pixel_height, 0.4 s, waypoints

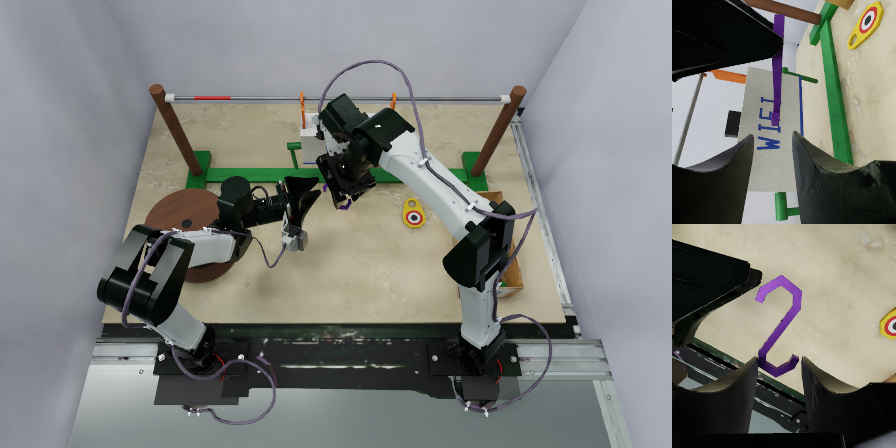R 22 753 472, -28 93 21, 85 14 50, 38. L -40 774 512, 96 5 28, 2 98 -21, 36. Camera 957, 1 88 48, 100 -1 0

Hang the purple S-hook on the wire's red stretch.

R343199201500500500462 L316191175498500501501
